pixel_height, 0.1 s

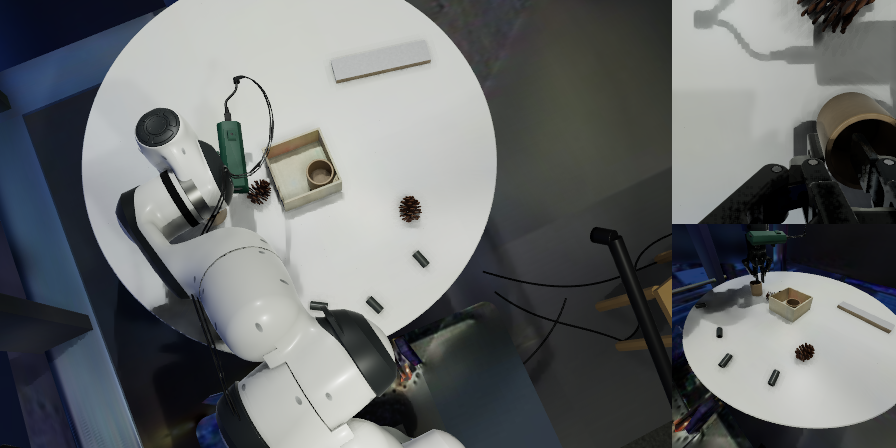R -261 1147 365, 1 100 1, 14 1 -99, 26. Camera 1212, 0 97 25, 100 0 0

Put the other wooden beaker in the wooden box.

R208195050499501501499
